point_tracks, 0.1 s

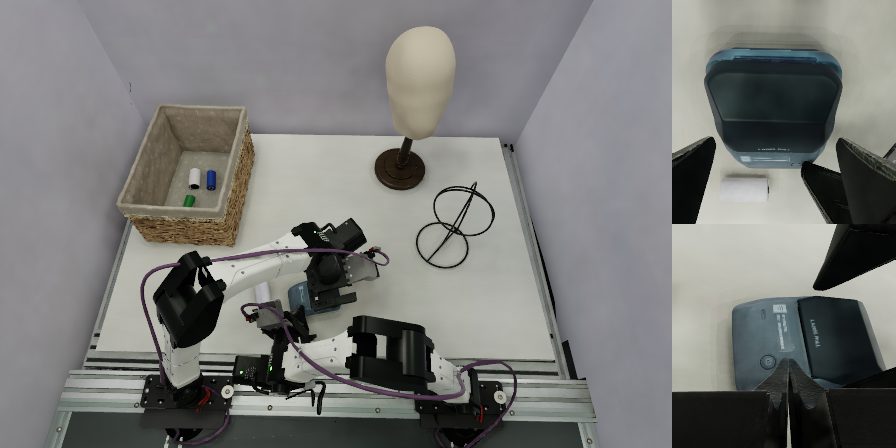R -86 202 966, 5 -74 67, 90 -26 -35, 0. L -40 161 979, 16 46 87, 21 85 -49, 86. Camera 991, 0 -51 -86
0: (293.9, 356.9, 0.886)
1: (296.2, 309.3, 0.969)
2: (303.5, 307.7, 0.962)
10: (308.7, 272.6, 0.875)
11: (323.8, 311.3, 0.953)
12: (315.6, 270.5, 1.005)

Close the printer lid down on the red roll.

0: (296.4, 359.2, 0.899)
1: (299.1, 315.3, 0.992)
2: (306.1, 313.3, 0.985)
10: (309.7, 271.6, 0.878)
11: (325.5, 310.4, 0.955)
12: (318.0, 270.1, 1.008)
